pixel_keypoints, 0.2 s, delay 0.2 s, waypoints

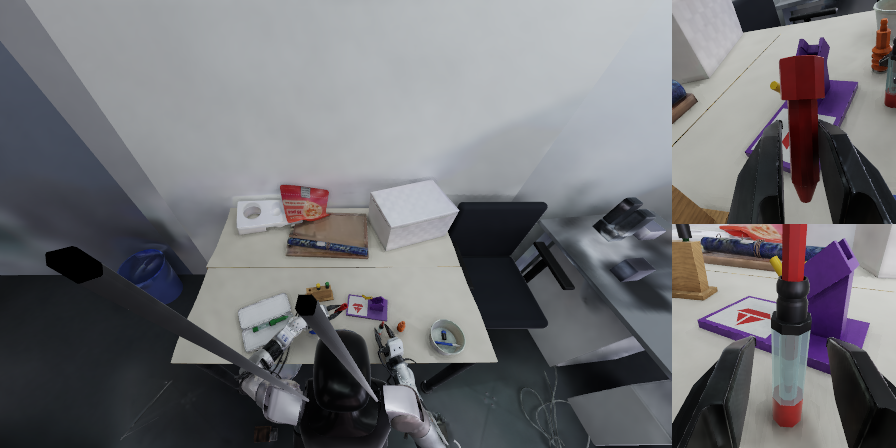R 168 395 951, -34 -70 63, 94 -25 22, 35. L 12 318 941, 90 -22 38, 38 81 -44, 14. Camera 1019, 0 -66 -75

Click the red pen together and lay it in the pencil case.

R560706500539660502549654499 L473645500504631504502623497
